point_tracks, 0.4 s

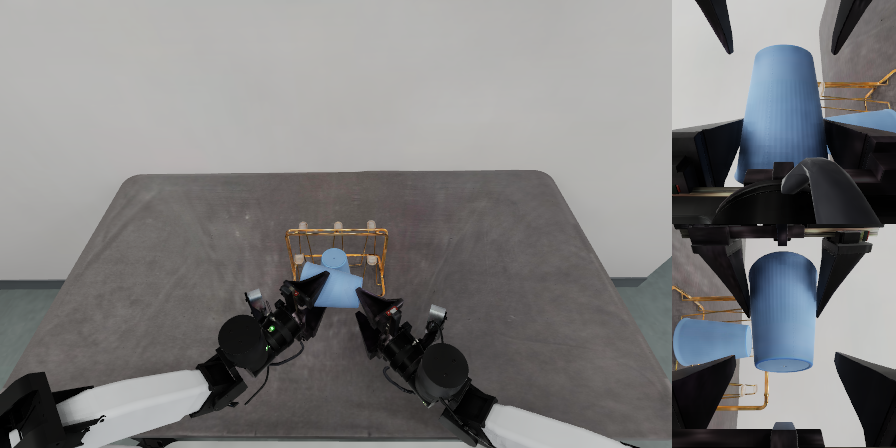R 45 146 635, -60 -59 54, -1 -67 -74, 87. L -22 119 662, 66 -57 49, 2 67 74, 74. Camera 788, -2 -65 -76
0: (408.5, 358.9, 0.570)
1: (359.8, 319.6, 0.675)
2: (362.2, 289.4, 0.595)
10: (276.2, 334.1, 0.603)
11: (325.4, 300.8, 0.697)
12: (322.9, 273.5, 0.627)

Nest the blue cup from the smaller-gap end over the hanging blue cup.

0: (396.2, 344.7, 0.584)
1: (350.0, 307.7, 0.688)
2: (351.9, 276.9, 0.606)
10: (276.1, 333.1, 0.601)
11: (324.7, 293.6, 0.679)
12: (323.1, 278.4, 0.640)
